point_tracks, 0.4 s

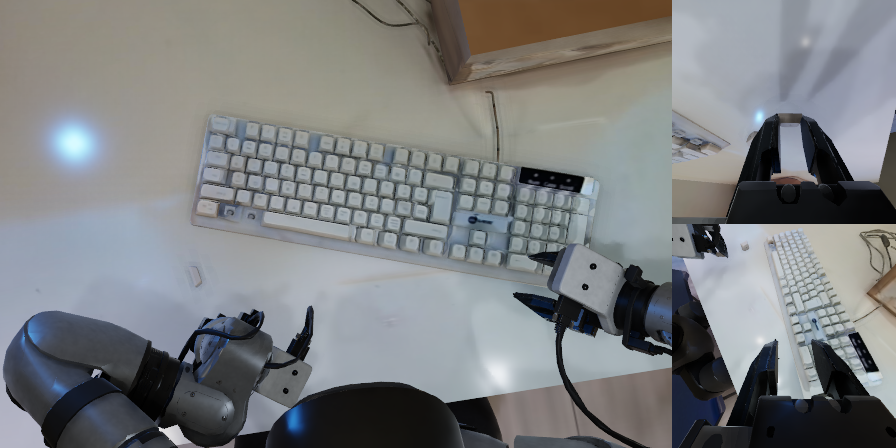R 199 56 855, -69 -18 70, 39 -91 15, 36. L -131 127 914, -25 6 97, -46 87 -17, 21. Camera 945, 0 -16 -99
0: (643.6, 308.9, 0.771)
1: (521.9, 304.3, 0.850)
2: (541.6, 253.8, 0.859)
10: (229.6, 350.9, 0.799)
11: (206.2, 358.0, 0.911)
12: (224.5, 324.3, 0.918)

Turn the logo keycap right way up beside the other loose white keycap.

0: (643.6, 309.0, 0.771)
1: (521.8, 304.7, 0.850)
2: (541.7, 253.6, 0.859)
10: (231.1, 350.1, 0.810)
11: (210.6, 351.5, 0.924)
12: (224.0, 327.0, 0.929)
